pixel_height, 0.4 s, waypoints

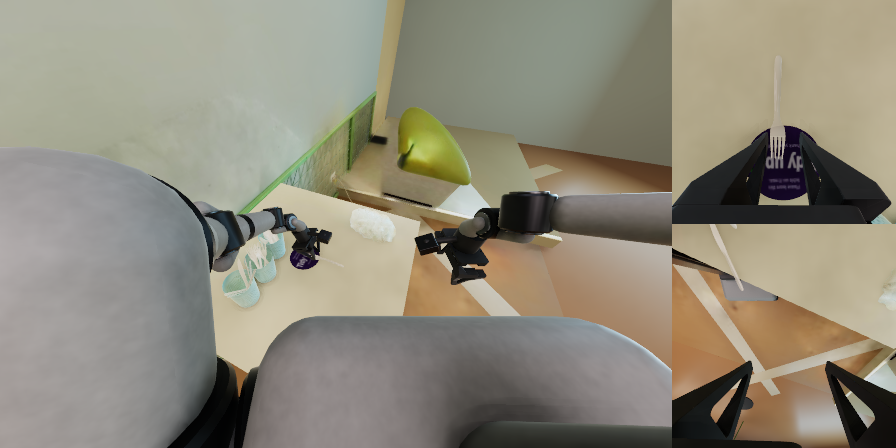R 297 452 283, -1 100 -2, -1 2 100, 90. L -76 640 452, 38 91 -16, -34 -2 -94, 39. Base. Camera 682, 1 72 69, 100 -1 0

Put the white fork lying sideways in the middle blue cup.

R448266230 L316254038500500499501
